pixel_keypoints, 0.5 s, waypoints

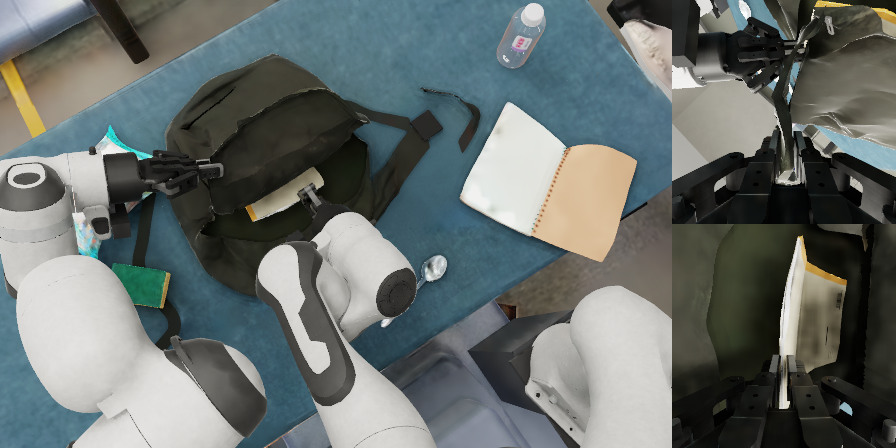R -50 -45 1137, -40 -42 81, -42 -70 -58, 5. L -200 -87 1018, 92 -14 36, -38 -49 78, 11. Camera 1181, 0 -19 -98

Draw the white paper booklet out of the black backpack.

R505512487480473487475462489 L296429500373413495375422504
